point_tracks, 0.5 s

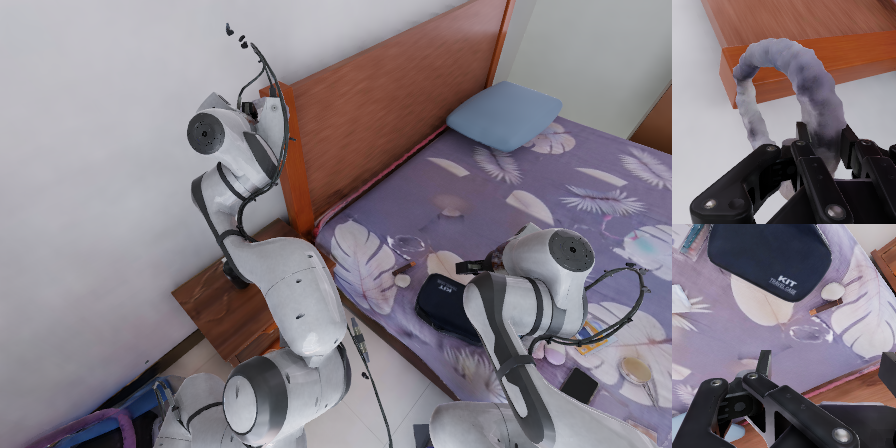R 363 119 834, 0 23 97, -100 0 0, 89. L -212 -251 882, 3 -29 96, -4 96 29, 29. Camera 1115, -2 -66 -75
0: (501.4, 265.8, 0.717)
1: (499.8, 270.8, 0.834)
2: (457.0, 270.7, 0.834)
10: (244.0, 131.6, 0.767)
11: (257.4, 140.3, 0.889)
12: (256.9, 121.5, 0.875)

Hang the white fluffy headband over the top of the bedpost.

10: (234.4, 102.6, 0.729)
11: (252.3, 110.6, 0.847)
12: (252.0, 102.2, 0.841)
